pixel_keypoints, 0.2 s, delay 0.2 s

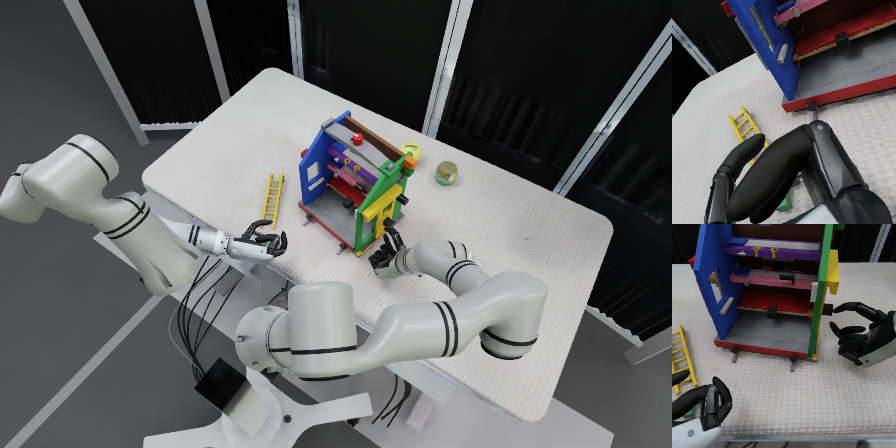R 123 21 1067, -1 -83 55, -1 55 83, 28, tips -16 96 111, -32 121 134, -29 87 77, -41 86 60, -60 81 54. L -145 11 1067, 38 -53 76, 73 67 10, 34, tips 18 92 115, 42 119 139, 36 84 80, 48 85 63, 64 81 53. Camera 976, 0 -55 -83

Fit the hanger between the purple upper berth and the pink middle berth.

R553578500551504497549521503t500500499i500499500m500500500 L406545491438520500423505508l500500500
